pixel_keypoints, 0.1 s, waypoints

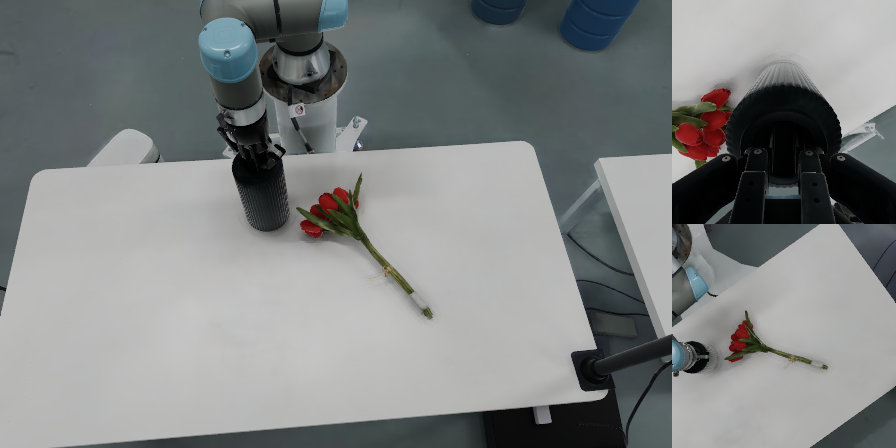R -151 -113 925, -1 44 90, -85 -47 22, 19. Camera 976, 1 -44 -90

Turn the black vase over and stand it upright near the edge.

R412353500435422497409402503
